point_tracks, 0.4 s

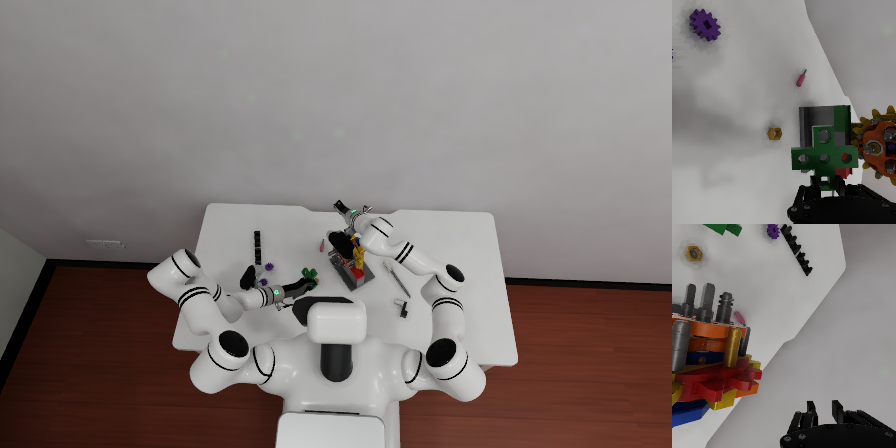R 11 -50 1313, -30 -23 93, -59 -72 -36, 23. L -84 208 1328, 67 -5 74, 51 -69 -51, 24. Camera 1373, -2 -50 -87
0: (351.3, 216.6, 1.201)
1: (343.1, 213.8, 1.320)
2: (335.5, 204.3, 1.305)
10: (283.6, 292.2, 1.239)
11: (314.1, 281.8, 1.317)
12: (307.9, 289.6, 1.339)

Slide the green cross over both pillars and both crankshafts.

0: (351.3, 216.5, 1.201)
1: (343.1, 213.8, 1.320)
2: (335.5, 204.2, 1.305)
10: (286.8, 293.8, 1.249)
11: (318.8, 279.6, 1.307)
12: (317.3, 282.8, 1.321)
